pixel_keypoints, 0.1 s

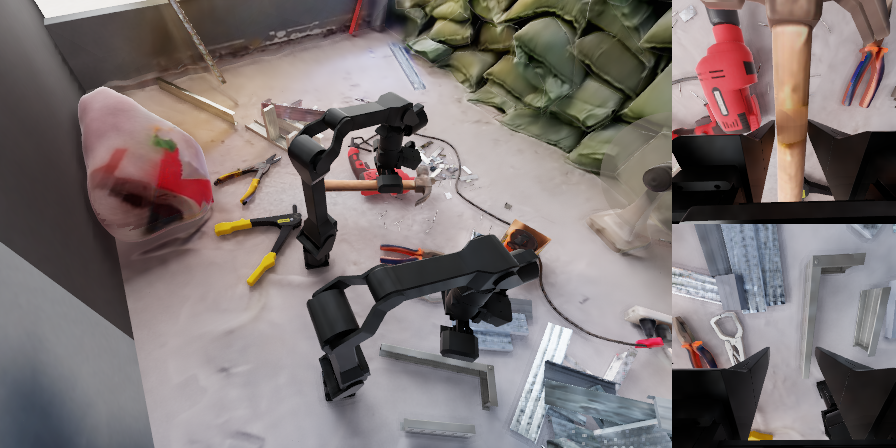R 231 203 708, -1 61 79, -21 77 -60, 52. L 134 -113 972, -1 61 79, 1 79 -61, 32. Camera 825, 0 -61 -79

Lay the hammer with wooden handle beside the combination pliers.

R629608500612625497611671503 L576405483569457494568450474
